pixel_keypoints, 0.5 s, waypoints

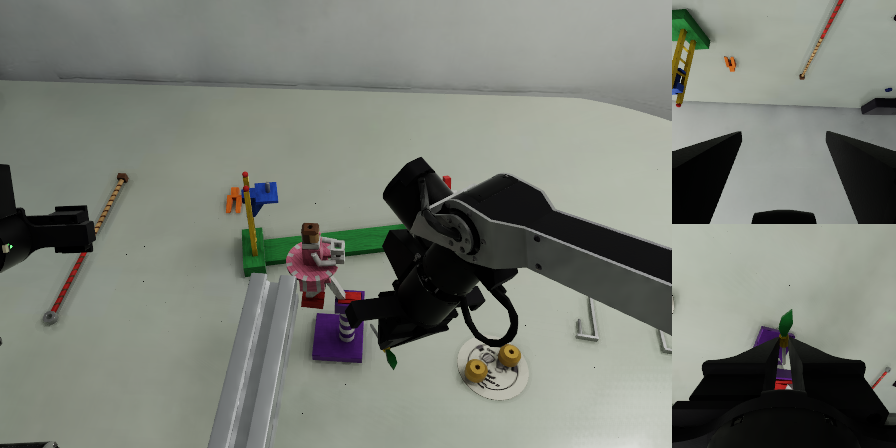R 61 138 626, -34 62 70, -89 4 -46, 8. L -330 -5 608, -4 -22 97, -100 4 -3, 75. Camera 708, 0 -67 -75

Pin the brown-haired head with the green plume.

R611429394541549373526535385 L151534500169496500257491500
